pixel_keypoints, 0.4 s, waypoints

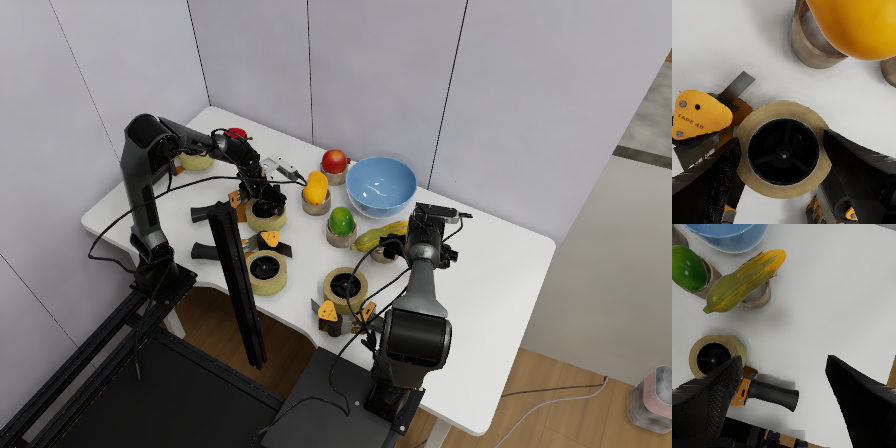R 176 72 1166, 7 28 96, 97 19 -13, 89. L -186 -60 1434, 16 47 87, 75 51 -42, 88. Camera 1144, 1 -63 -77

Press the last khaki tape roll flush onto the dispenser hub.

R583528500555541500603556500 L397394448428445454395418453
